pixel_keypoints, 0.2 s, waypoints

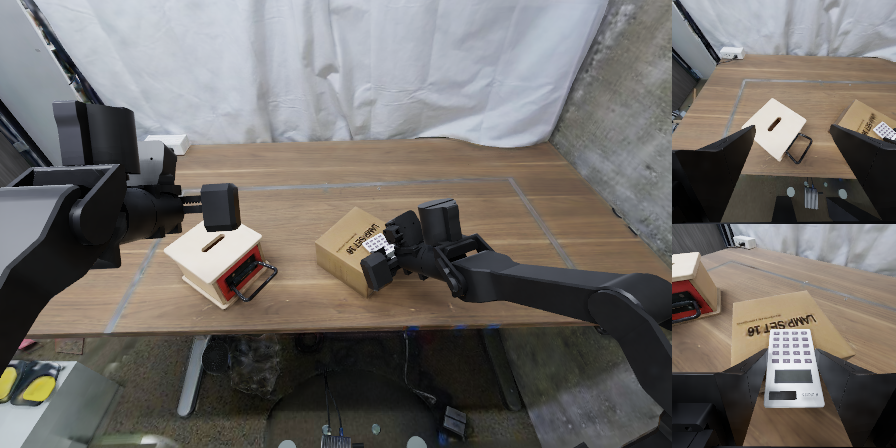R 102 53 648, -44 -7 89, 83 -41 38, 50. L -225 -23 471, -3 -10 99, 100 -6 2, 86. Camera 607, -2 -70 -72

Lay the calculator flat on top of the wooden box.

R589541474544532491554524467 L309486500390474500321481500
